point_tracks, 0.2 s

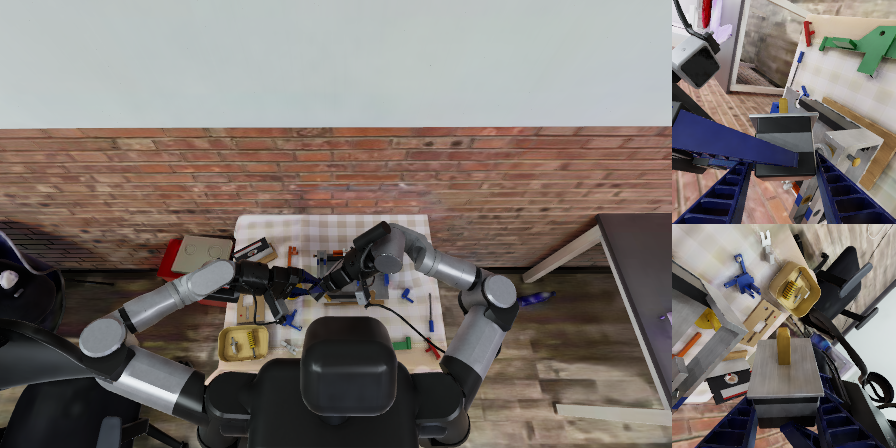R -57 185 992, -63 51 59, -44 39 -81, 42. L -61 186 986, 85 27 44, -50 63 59, 51. Camera 1296, 0 -45 -89
0: (342.6, 269.8, 0.921)
1: (321.4, 281.8, 1.017)
2: (311.0, 293.5, 0.967)
10: (276.3, 280.0, 0.933)
11: (309.4, 294.4, 1.007)
12: (320.9, 281.6, 0.965)

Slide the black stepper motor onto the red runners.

0: (342.5, 269.7, 0.921)
1: (320.3, 282.9, 1.012)
2: (312.0, 292.2, 0.972)
10: (270.6, 278.8, 0.927)
11: (304.3, 293.1, 1.001)
12: (315.5, 280.4, 0.960)
